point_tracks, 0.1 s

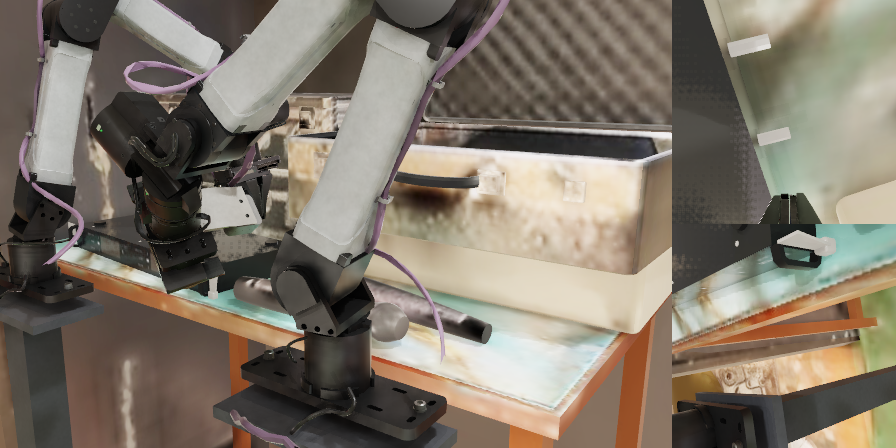R -198 30 800, -20 40 89, 42 86 -30, 90. L -133 -21 1126, 25 95 18, 79 -30 54, 0. Camera 309, 0 -98 -22
0: (174.0, 207.2, 0.693)
1: (161.6, 210.8, 0.817)
2: (191.8, 287.7, 0.784)
10: (240.9, 145.1, 1.105)
11: (264.4, 210.4, 1.131)
12: (254.7, 213.8, 1.120)

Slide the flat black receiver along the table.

0: (173.9, 207.0, 0.693)
1: (161.4, 210.6, 0.817)
2: (191.6, 287.6, 0.784)
10: (252.1, 147.0, 1.105)
11: (277.5, 211.6, 1.129)
12: (268.0, 215.2, 1.118)
